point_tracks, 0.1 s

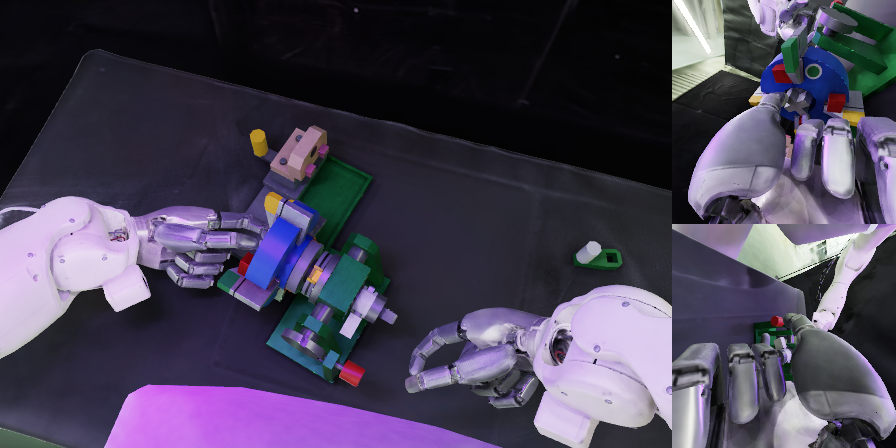R 91 173 633, -81 54 24, -24 6 -97, 36, tips -47 -71 200, -43 -113 200, -21 -75 99, -2 -79 92, 15 -87 82. L -102 27 732, 93 27 -23, 25 -4 97, 40, tips -49 73 199, -48 124 200, -20 75 102, 0 77 96, 19 83 84. Camera 796, 0 -40 -92
0: (512.6, 325.6, 0.605)
1: (420.1, 371.2, 0.660)
2: (415.1, 387.6, 0.606)
3: (-0.047, -0.071, 0.200)
4: (-0.043, -0.113, 0.200)
5: (-0.021, -0.075, 0.099)
6: (-0.002, -0.079, 0.092)
7: (0.015, -0.087, 0.082)
10: (176.3, 219.6, 0.760)
11: (265.7, 243.3, 0.761)
12: (247.8, 246.7, 0.703)
13: (-0.049, 0.073, 0.199)
14: (-0.048, 0.124, 0.200)
15: (-0.020, 0.075, 0.102)
16: (0.000, 0.077, 0.096)
17: (0.019, 0.083, 0.084)

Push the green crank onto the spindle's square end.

0: (512.2, 325.3, 0.605)
1: (419.9, 370.8, 0.661)
2: (414.8, 387.7, 0.606)
4: (-0.042, -0.113, 0.200)
10: (176.3, 219.6, 0.760)
11: (260.1, 244.3, 0.742)
12: (254.2, 245.5, 0.722)
16: (0.000, 0.077, 0.095)
